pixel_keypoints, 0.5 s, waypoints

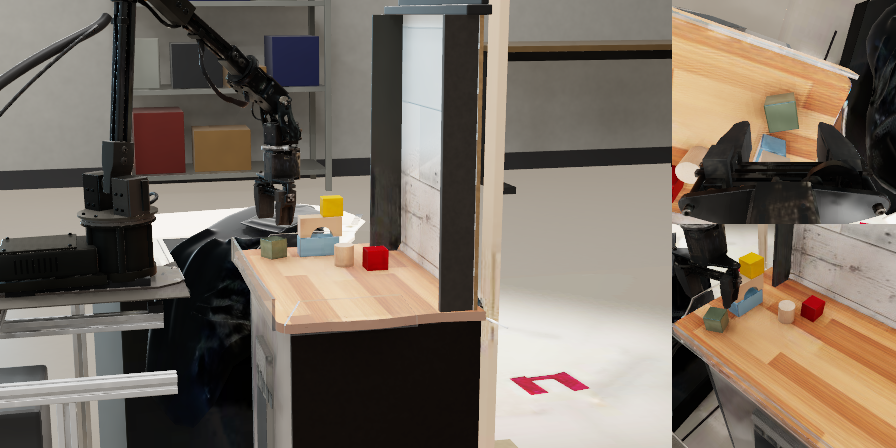R -91 -16 1527, -1 98 19, -52 -17 84, 55. Camera 357, -1 -98 -20

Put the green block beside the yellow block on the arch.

R436374500453500502422488500
